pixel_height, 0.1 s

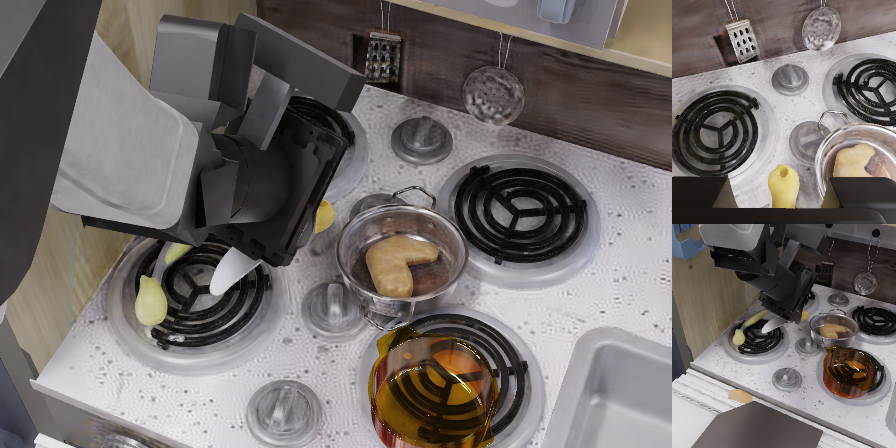R -35 610 475, 43 69 58, 79 2 -61, 19. Camera 645, 0 78 62, 100 0 0

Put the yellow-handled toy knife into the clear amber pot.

R305213096493504506481
